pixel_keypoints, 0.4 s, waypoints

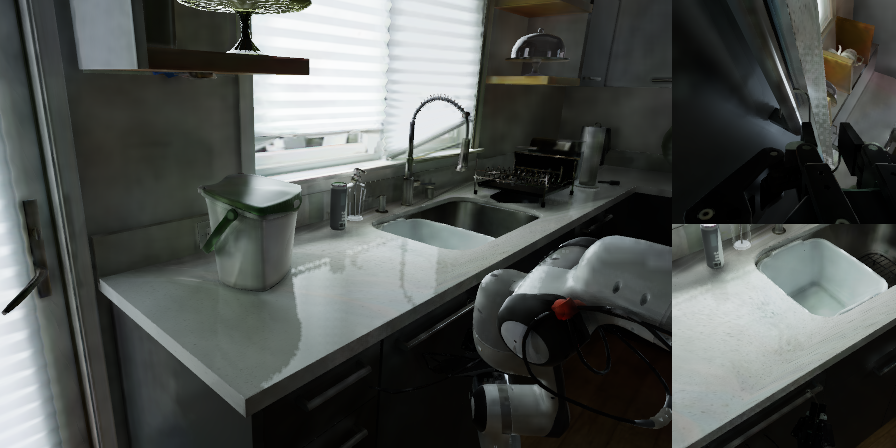R 380 234 1168, 10 -75 65, 75 -38 -54, 24. Camera 470, 2 -96 -29

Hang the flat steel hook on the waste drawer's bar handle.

R651705504642641497650638508
